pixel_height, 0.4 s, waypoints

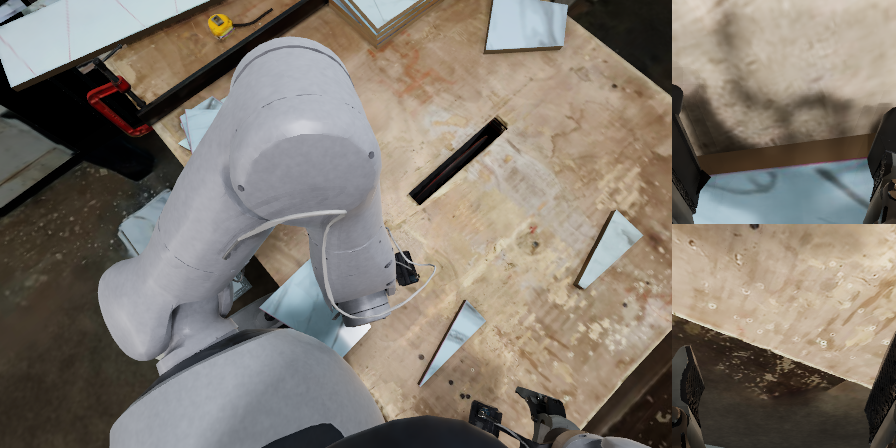R 327 604 -206, 9 100 -4, 30 1 95, 95. L 62 747 24, 10 99 4, 29 1 -96, 92. Camera 755, 0 97 24, 100 0 0

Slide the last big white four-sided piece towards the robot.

R525423151500500500500 L366288033499503501501
